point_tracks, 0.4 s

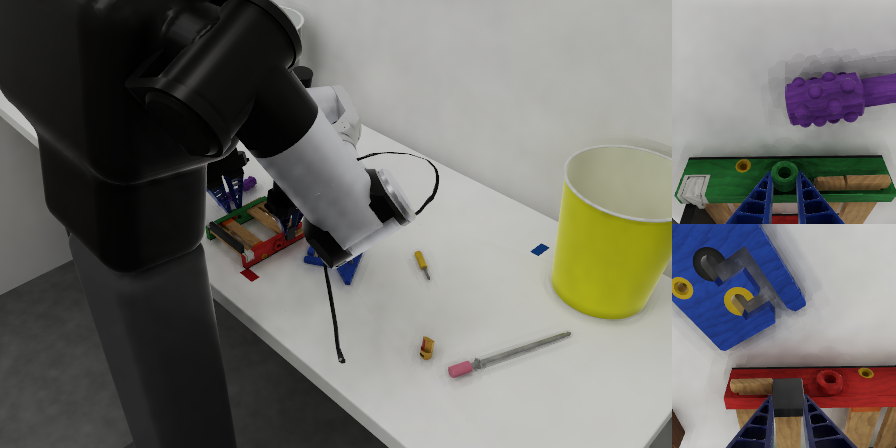R -86 10 1246, -11 70 70, -73 42 -53, 20. L -202 -27 1321, 24 89 38, 74 -42 53, 18. Camera 822, -1 -78 -62
0: (294.0, 181.0, 1.161)
1: (298.1, 224.6, 1.256)
2: (281.8, 233.7, 1.235)
10: (215.3, 153.7, 1.275)
11: (241.6, 206.5, 1.331)
12: (226.0, 214.3, 1.311)

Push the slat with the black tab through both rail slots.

0: (292.8, 181.0, 1.162)
1: (299.4, 222.8, 1.261)
2: (278.0, 234.8, 1.233)
10: (215.1, 154.0, 1.275)
11: (243.9, 205.4, 1.334)
12: (223.1, 215.9, 1.308)
